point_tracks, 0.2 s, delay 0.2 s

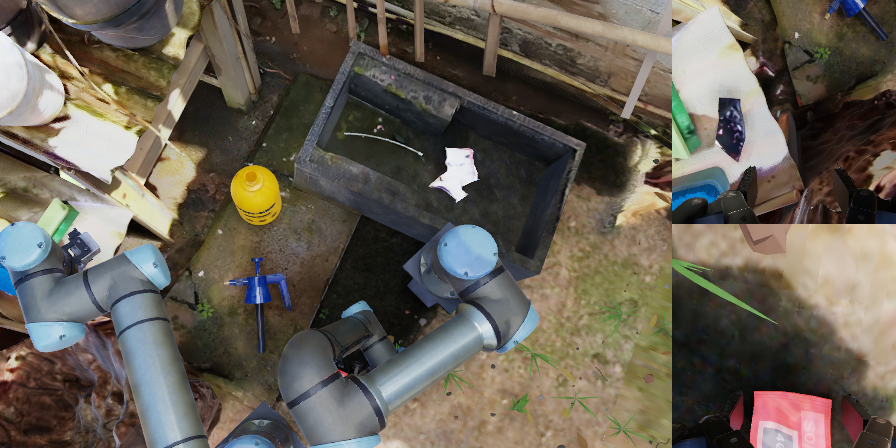R 34 462 1702, -6 21 98, -29 93 -22, 80. L -523 130 1191, -16 32 94, 68 72 -13, 64. Camera 1727, 0 -23 -97
0: (351.9, 388.8, 1.584)
1: (353.0, 368.8, 1.712)
2: (343.1, 403.8, 1.691)
10: (56.3, 275.2, 1.079)
11: (86.6, 304.8, 1.186)
12: (60.1, 274.0, 1.196)

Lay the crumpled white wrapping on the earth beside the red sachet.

0: (352.3, 388.5, 1.565)
1: (353.5, 368.4, 1.693)
2: (343.3, 404.1, 1.671)
10: (56.3, 275.1, 1.079)
11: (86.6, 304.8, 1.186)
12: (60.1, 273.9, 1.196)
